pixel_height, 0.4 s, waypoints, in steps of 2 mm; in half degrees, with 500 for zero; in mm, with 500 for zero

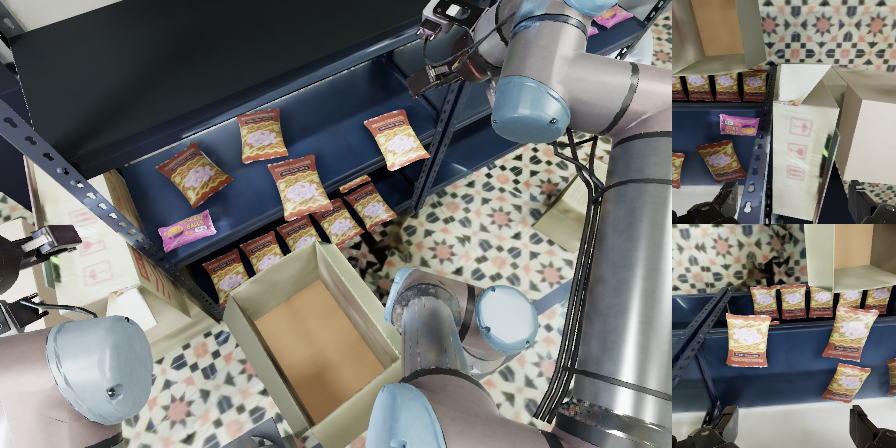R 169 497 524, -27 86 43, -89 -5 -45, 88. L -409 493 194, -24 88 40, -86 -1 -51, 87. Camera 1481, 0 89 45, 100 0 0

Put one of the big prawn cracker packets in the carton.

R423120421494542547500
